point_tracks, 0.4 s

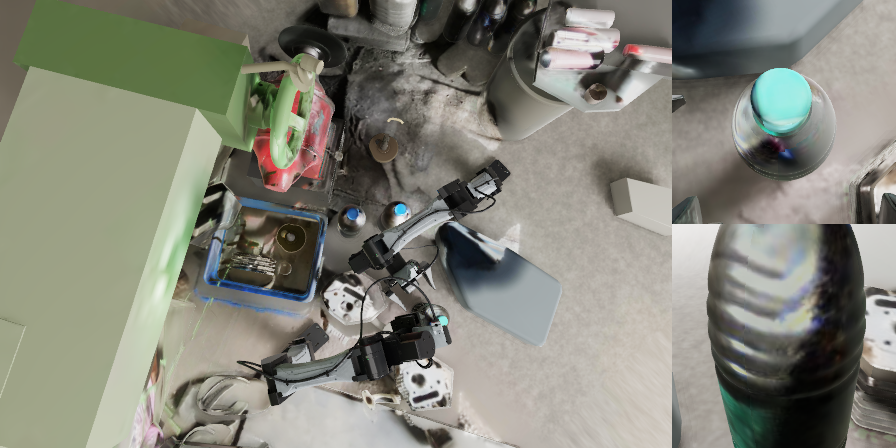R 229 201 1289, 59 80 9, -80 60 -7, 98. L 221 266 1156, 60 -8 79, 29 95 -13, 63. Camera 1502, 0 -14 -99
0: (393.1, 261.6, 1.278)
1: (434.4, 283.0, 1.293)
2: (401.2, 308.6, 1.285)
10: (400.6, 343.6, 1.061)
11: (429.3, 346.3, 1.151)
12: (418.9, 314.0, 1.162)

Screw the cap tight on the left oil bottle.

done
